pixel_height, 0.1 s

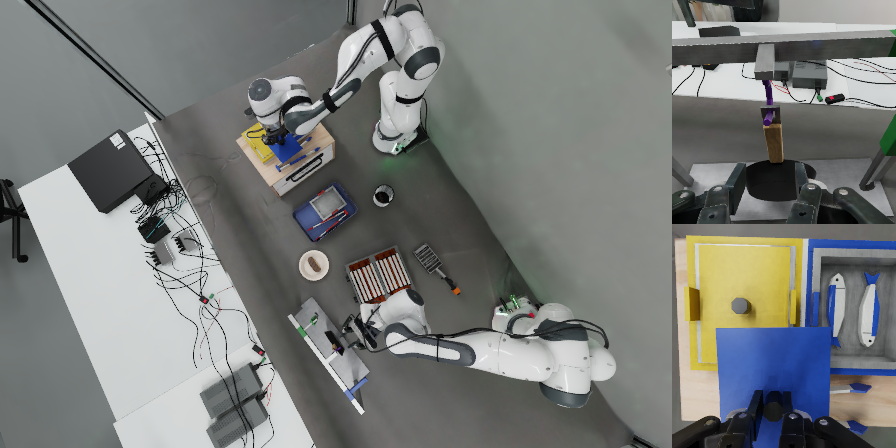R -219 1161 535, 2 100 3, 77 -3 64, 17. L 40 1237 -237, -62 61 -50, -62 1 78, 42. Camera 1479, 0 99 17, 100 0 0

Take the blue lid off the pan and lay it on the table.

R277149325500503499483 L350338250502500498501
